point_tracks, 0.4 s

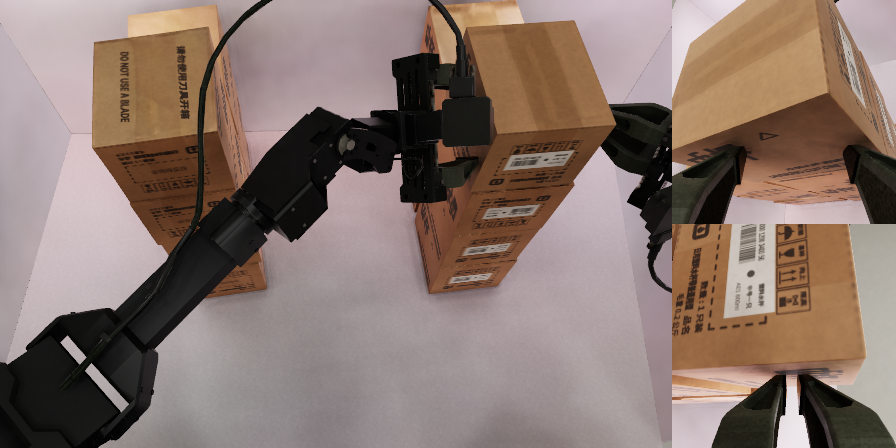R 295 -123 664, -74 -50 46, -1 -67 -75, 7. L 149 -108 659, 76 -14 64, 8 99 12, 69. Camera 985, 0 -44 -90
0: (705.4, 162.9, 0.609)
1: (592.9, 124.7, 0.674)
2: (600.4, 105.9, 0.654)
10: (394.1, 131.7, 0.582)
11: (470.3, 167.1, 0.664)
12: (466.5, 87.4, 0.653)

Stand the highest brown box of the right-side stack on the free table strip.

0: (687.6, 162.4, 0.583)
1: (567.3, 129.4, 0.642)
2: (573.6, 110.5, 0.623)
10: (397.4, 145.1, 0.553)
11: (478.3, 183.7, 0.632)
12: (476.4, 100.1, 0.622)
